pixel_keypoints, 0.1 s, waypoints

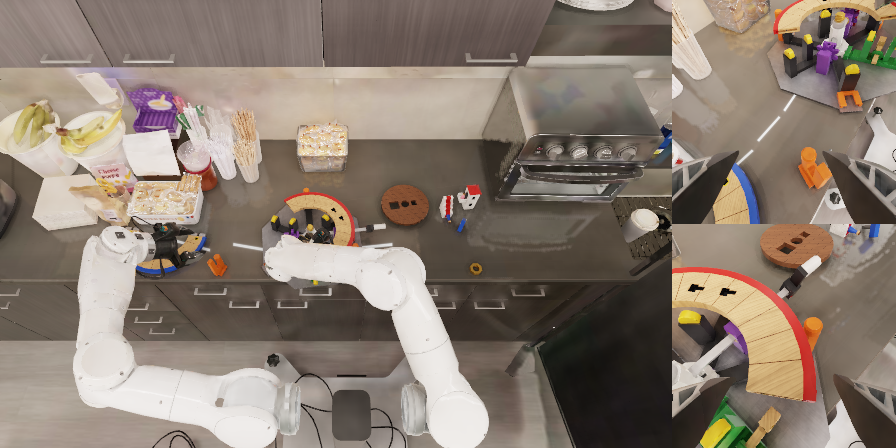R -9 80 1265, 45 -2 89, 74 58 -35, 77. L -408 54 1220, 51 -4 86, 58 75 -31, 69. Camera 1234, -1 -51 -86

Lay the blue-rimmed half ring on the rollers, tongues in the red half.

R483547485487522487514551490 L326530501366550508351509505
